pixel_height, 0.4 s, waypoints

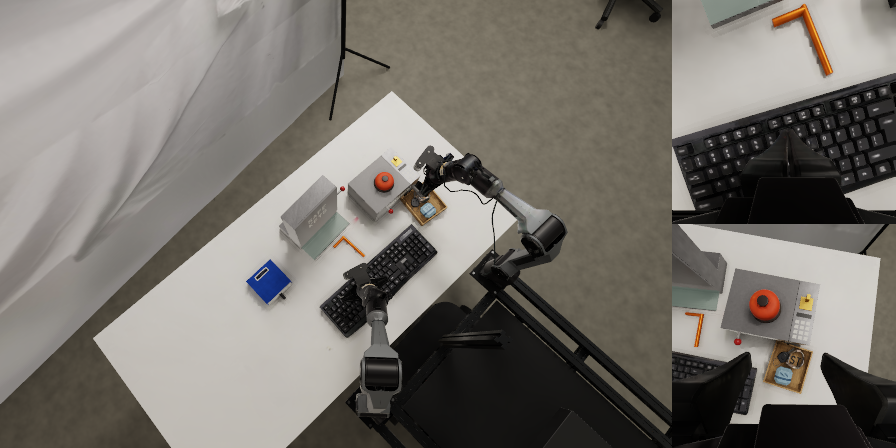R 269 1217 511, -33 91 26, 61 -1 79, 82. L 69 1390 190, -15 94 30, 90 1 43, 0. Camera 1434, -1 96 28, 100 1 0

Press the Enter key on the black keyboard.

R424177218500500500501 L379273060502500500500
